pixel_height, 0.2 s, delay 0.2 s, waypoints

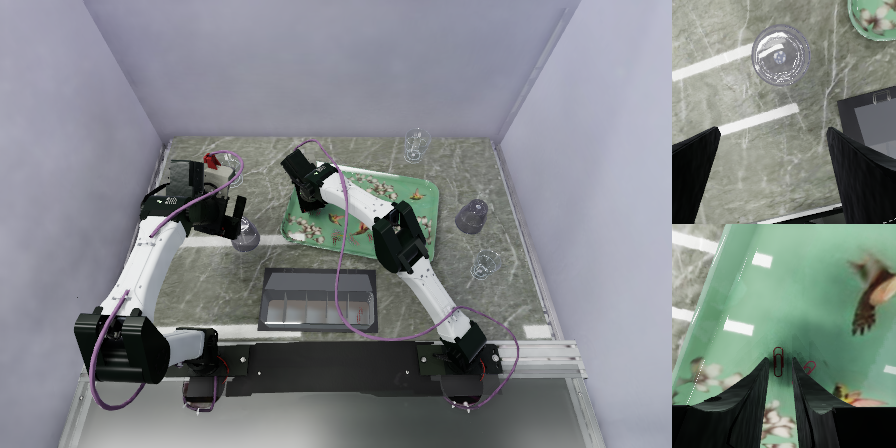R -67 924 618, -14 86 48, 96 0 28, 18. L -274 780 466, 15 83 54, 96 1 -29, 86. Camera 948, 1 86 52, 100 -1 0

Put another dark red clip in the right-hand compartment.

R311208020500501499498 L222225168500500500500
